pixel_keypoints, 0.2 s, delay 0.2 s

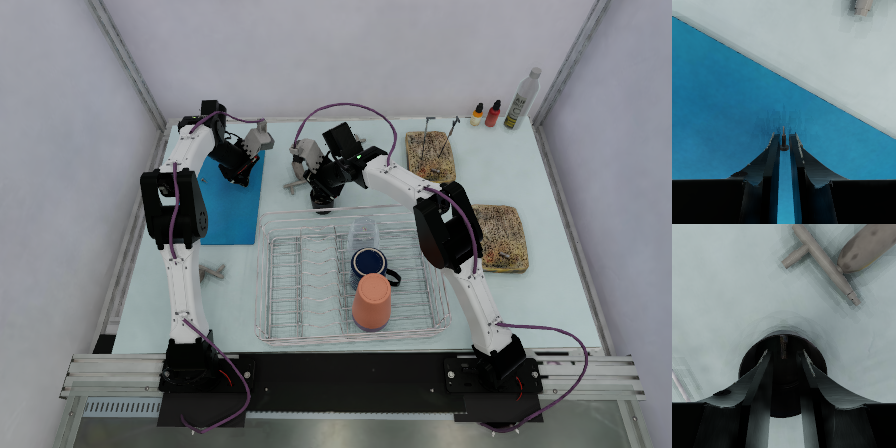R -47 -83 1093, -64 15 75, 37 -80 47, 17. L -248 -120 1142, 43 26 87, 50 73 -47, 6. Camera 952, -3 -51 -86

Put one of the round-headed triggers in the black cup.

R515416446481442453486429450 L380405489411434492408427489
